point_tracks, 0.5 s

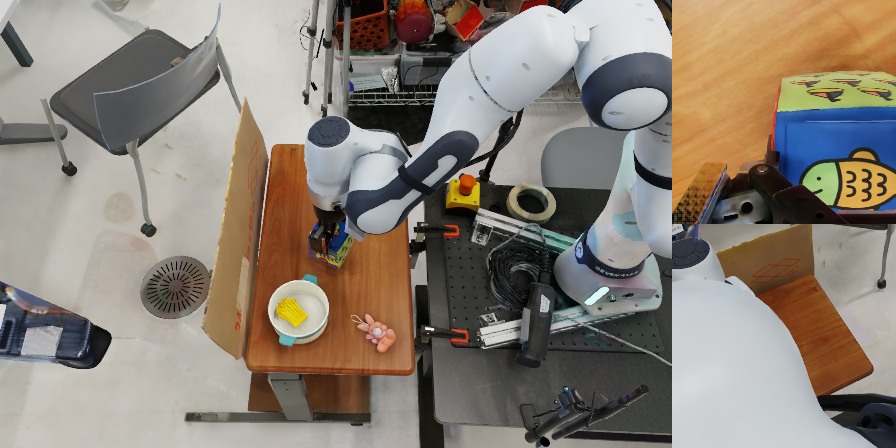R -7 30 1156, 1 53 85, -48 74 -46, 72. Camera 1081, -1 -52 -85
0: (331.9, 206.9, 1.055)
1: (343.0, 222.0, 1.177)
2: (322.5, 253.8, 1.135)

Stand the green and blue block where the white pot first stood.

0: (347.3, 221.7, 1.041)
1: (352.5, 241.8, 1.155)
2: (340.8, 260.2, 1.132)
